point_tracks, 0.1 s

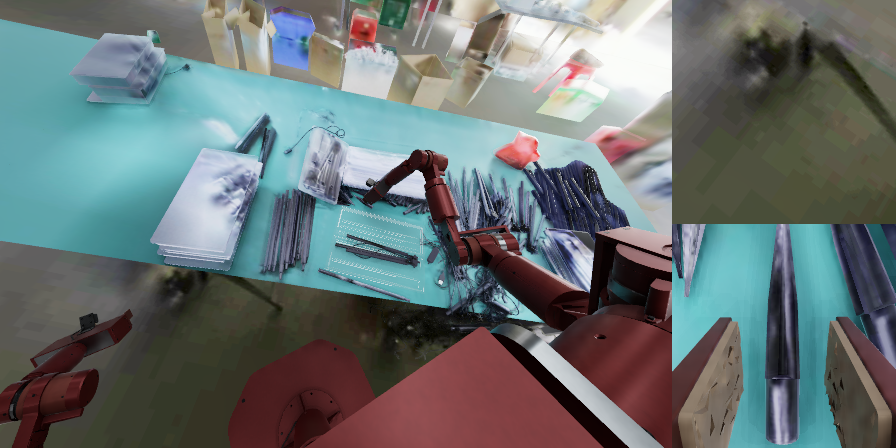R 128 -106 914, -39 29 87, 62 -62 48, 24. L -632 274 642, -36 -7 93, 89 -33 32, 74. Base. Head -28 60. Camera 742, 13 -52 -84
0: (385.5, 184.2, 0.809)
1: (365.0, 200.5, 0.903)
2: (371.1, 194.3, 0.924)
10: (82.4, 345.7, 0.530)
11: (130.7, 313.9, 0.657)
12: (90.4, 329.4, 0.627)
base: (0.000, 0.000, 0.000)
head: (-0.490, 1.048)

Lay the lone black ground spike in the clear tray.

0: (384.7, 186.2, 0.817)
1: (364.5, 202.1, 0.911)
2: (370.5, 196.0, 0.932)
10: (82.5, 345.6, 0.530)
11: (130.7, 313.8, 0.657)
12: (90.4, 329.4, 0.627)
head: (-0.487, 1.047)
